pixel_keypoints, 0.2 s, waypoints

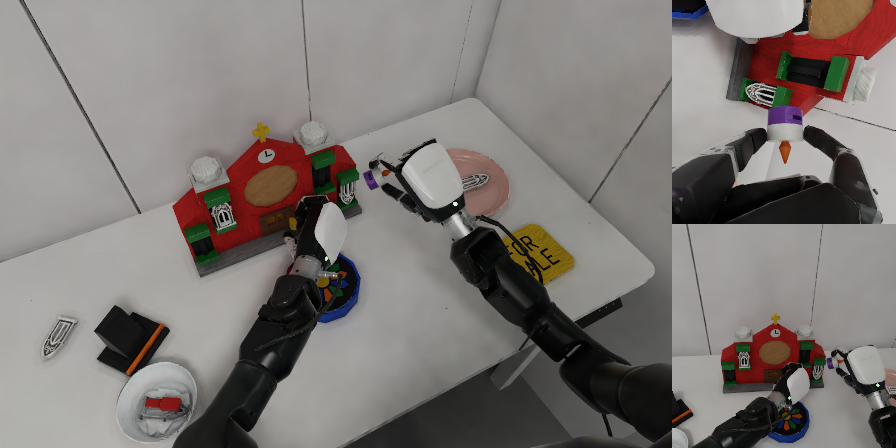R 78 -84 840, -55 -14 82, -46 -77 -44, 34, tips -9 122 177, -7 178 178, -9 118 108, -35 125 113, -59 129 105. L -76 7 917, -62 -17 76, 69 -58 43, 30, tips 8 123 181, 8 176 179, 12 122 112, 39 125 116, 64 129 106. Camera 789, 0 -60 -80

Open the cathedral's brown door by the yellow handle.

R592435500547440495539418506t500500500i500500500 L496518514468488514449514512t500501500i500499500
